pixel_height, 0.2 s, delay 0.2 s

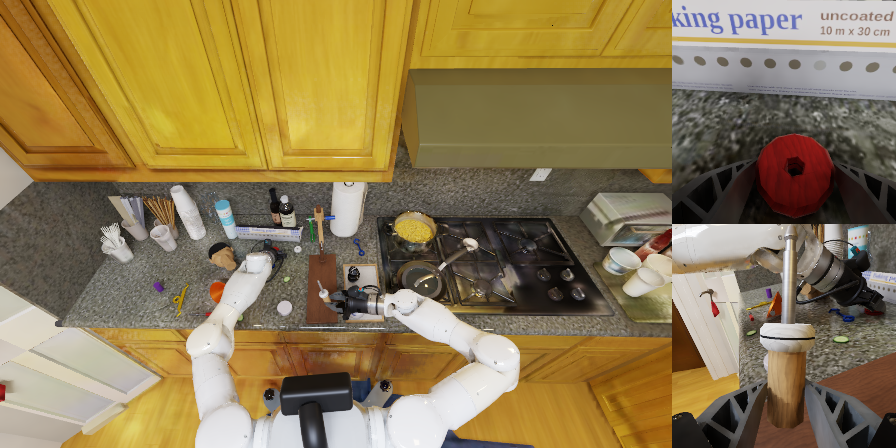R -42 1004 527, -94 26 22, 27 21 94, 23. L -305 1102 829, 3 67 74, 100 0 -4, 49. Camera 1111, -1 74 68, 100 1 0

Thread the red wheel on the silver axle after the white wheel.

R328300107500500500477 L274250029500500500458
